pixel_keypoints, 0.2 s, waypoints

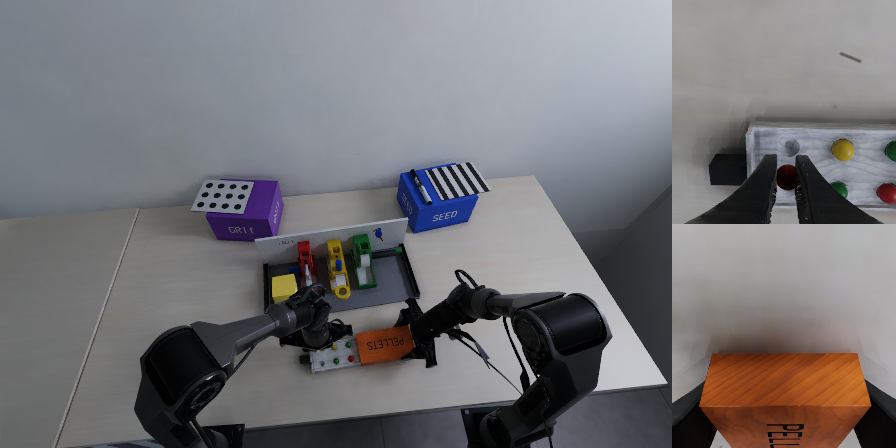R 169 294 852, -47 60 65, 15 78 -61, 72. L -42 292 822, 3 62 79, 99 -14 7, 12. Camera 874, -3 -62 -79

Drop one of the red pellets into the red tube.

R598645501564655493570692513 L479646500488672501478675502
